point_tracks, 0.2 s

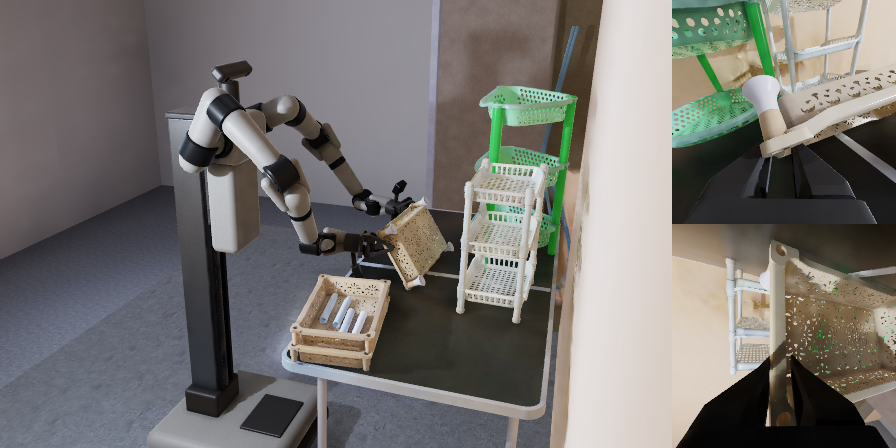R 160 68 1909, 99 11 -12, 14 -17 98, 22. L 286 -21 2152, 73 29 -62, -68 41 -61, 22. Camera 842, 0 -94 -34
0: (350.1, 242.5, 1.923)
1: (389.7, 248.3, 1.889)
2: (390.5, 245.5, 1.929)
10: (393.4, 207.8, 2.226)
11: (417.8, 220.1, 2.139)
12: (425.2, 215.1, 2.164)

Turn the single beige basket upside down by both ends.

0: (350.1, 242.6, 1.923)
1: (389.8, 248.4, 1.888)
2: (390.5, 245.5, 1.929)
10: (393.4, 207.5, 2.227)
11: (417.8, 219.7, 2.139)
12: (425.4, 214.6, 2.165)
